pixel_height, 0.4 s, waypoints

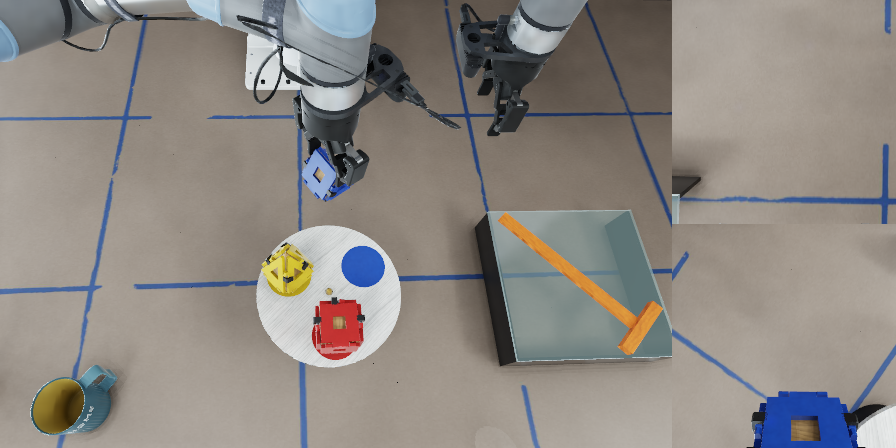R 15 576 362, 0 100 0, 60 0 -80, 69. L 301 615 501, 0 100 0, -5 0 100, 88. Camera 819, 4 91 41, 100 -5 0

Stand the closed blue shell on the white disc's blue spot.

R366244253500502500459 L487115203500501500501
